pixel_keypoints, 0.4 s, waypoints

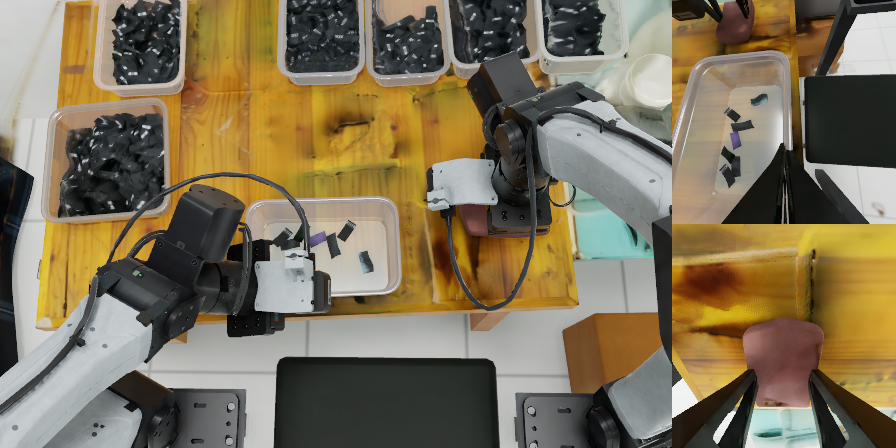R 209 -20 858, 6 29 95, -3 -96 29, 54. L -39 80 814, 68 12 72, 4 98 -19, 2. Camera 849, -6 -28 -96

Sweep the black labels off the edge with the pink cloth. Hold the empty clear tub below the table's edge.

R686425499672538493663415505 L387596498468637495466569502
